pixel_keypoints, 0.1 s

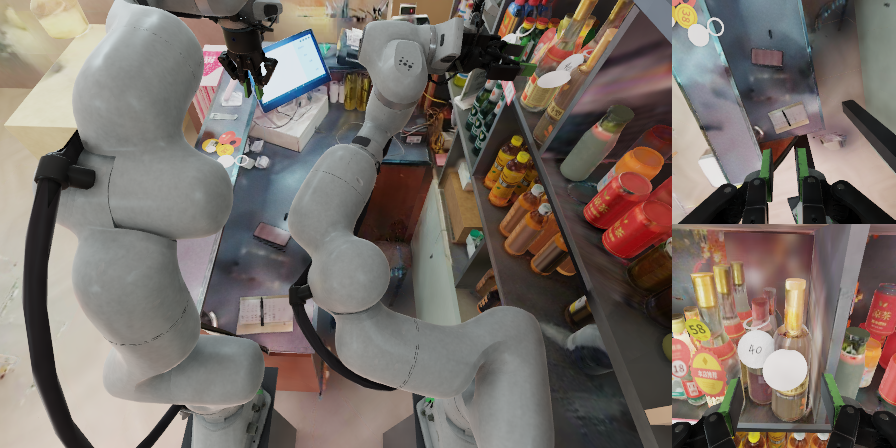R 393 -340 745, 100 5 8, 1 79 -61, 73. L -196 -318 864, 0 56 83, 97 22 -15, 24. Camera 991, 0 -55 -83

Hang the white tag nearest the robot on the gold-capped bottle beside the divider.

R632248499681240496695272501 L408230500428305499409300500
